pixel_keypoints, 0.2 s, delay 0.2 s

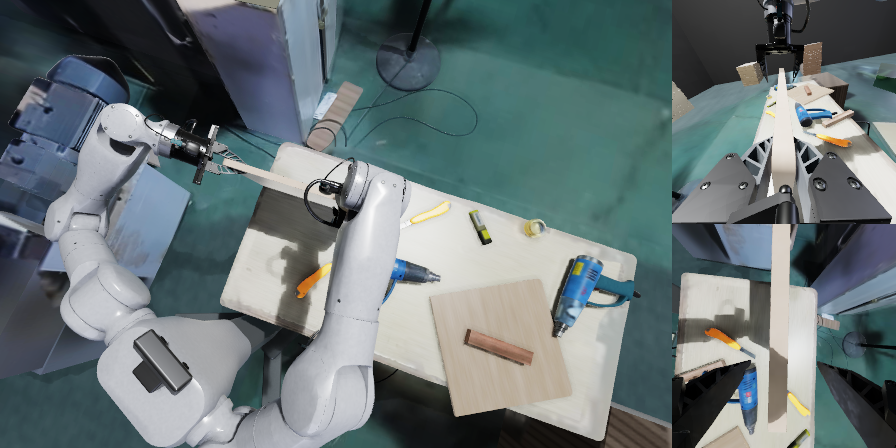R 17 -60 768, -17 -6 98, 31 -95 0, 82. L -223 -133 793, 90 29 32, -31 95 -1, 16. Camera 1068, 0 -19 -98

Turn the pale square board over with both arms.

R522462493503497494517431495 L357391500407423500410412500
